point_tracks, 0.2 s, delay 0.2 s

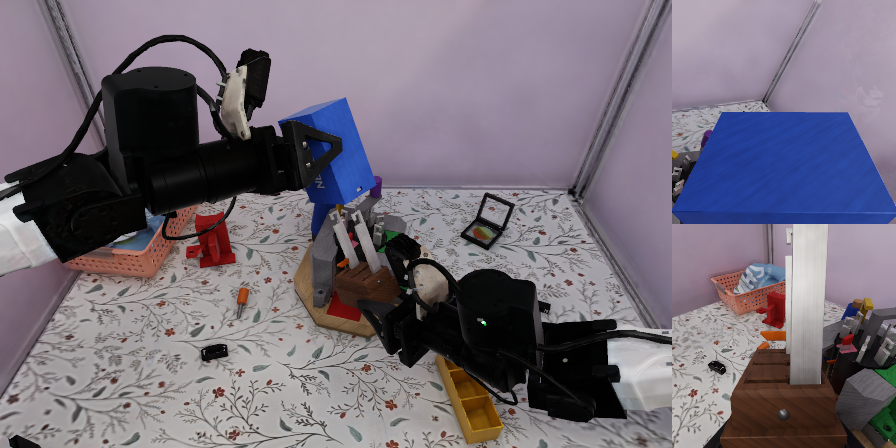R 58 95 590, -66 -27 71, 73 -46 50, 52. L -25 -88 516, 78 -28 56, 59 7 -80, 71. Camera 679, 0 -76 -65
0: (455.7, 335.8, 0.506)
1: (360.2, 310.8, 0.572)
2: (397.2, 281.3, 0.608)
10: (218.0, 169.8, 0.449)
11: (337.6, 145.1, 0.479)
12: (293.7, 150.1, 0.552)

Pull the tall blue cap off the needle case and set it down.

0: (457.0, 334.4, 0.503)
1: (371.2, 299.1, 0.578)
2: (387.6, 286.2, 0.594)
10: (216.3, 170.7, 0.455)
11: (323.3, 151.1, 0.506)
12: (298.8, 152.9, 0.545)
